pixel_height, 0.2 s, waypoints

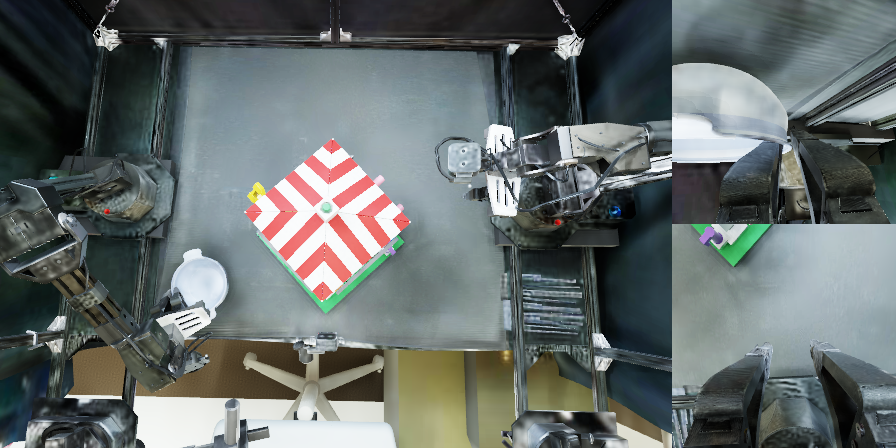R 244 725 204, -33 95 2, 3 -1 100, 28. L -351 865 7, -25 76 60, -93 -1 -37, 5. Camera 935, 0 98 18, 100 0 0

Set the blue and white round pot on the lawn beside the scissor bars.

R467186210500500500501 L199289087498523499495
